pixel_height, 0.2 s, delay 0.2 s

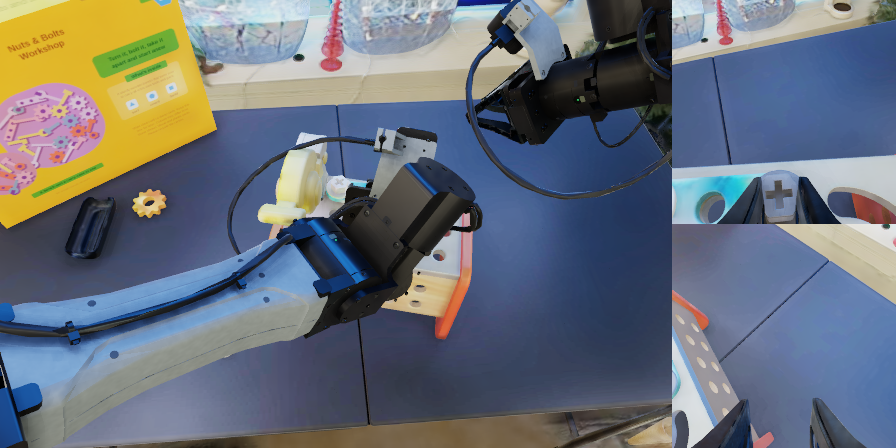R 182 377 420, -55 68 48, 66 1 75, 32. L 77 450 350, 19 48 86, 98 1 -22, 18. Camera 631, 1 83 56, 100 -1 0

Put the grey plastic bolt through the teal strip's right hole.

R485109254500500500501 L394192181500500500514
